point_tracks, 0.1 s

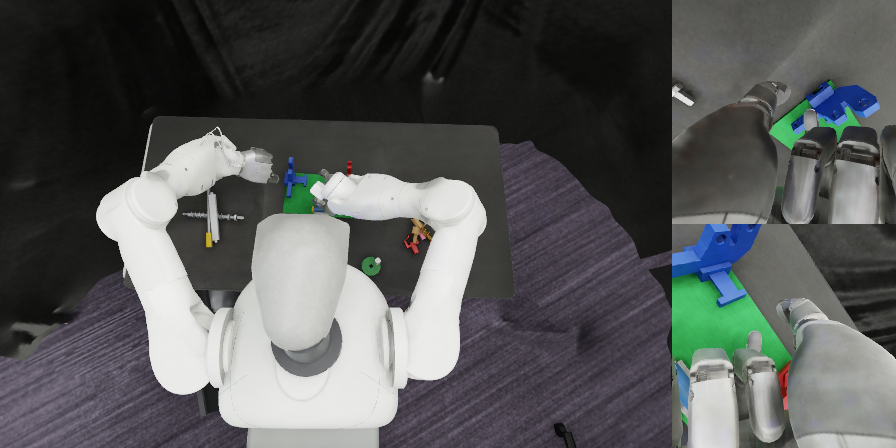R -45 -138 1268, -58 -57 58, -10 -66 -74, 34, tips -40 -78 198, -37 -118 196, -17 -77 100, 3 -78 93, 23 -84 83. L -220 -153 1245, 0 -13 99, 100 2 0, 29, tips -45 76 198, -43 112 197, -20 75 101, 1 77 96, 18 80 85. Camera 1240, 1 -30 -95
0: (344.4, 200.2, 1.198)
1: (322.8, 186.0, 1.288)
2: (320.6, 173.2, 1.248)
3: (-0.040, -0.078, 0.198)
4: (-0.037, -0.118, 0.196)
5: (-0.017, -0.077, 0.100)
6: (0.003, -0.078, 0.093)
7: (0.023, -0.084, 0.083)
10: (256.4, 174.6, 1.126)
11: (272.1, 174.3, 1.245)
12: (256.3, 174.1, 1.245)
13: (-0.045, 0.076, 0.198)
14: (-0.043, 0.112, 0.197)
15: (-0.020, 0.075, 0.101)
16: (0.001, 0.077, 0.096)
17: (0.018, 0.080, 0.085)

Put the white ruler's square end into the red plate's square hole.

0: (344.5, 200.3, 1.198)
1: (322.9, 186.3, 1.289)
2: (320.6, 173.0, 1.247)
3: (-0.040, -0.078, 0.197)
10: (253.6, 175.3, 1.125)
11: (269.6, 175.3, 1.244)
12: (252.9, 175.1, 1.243)
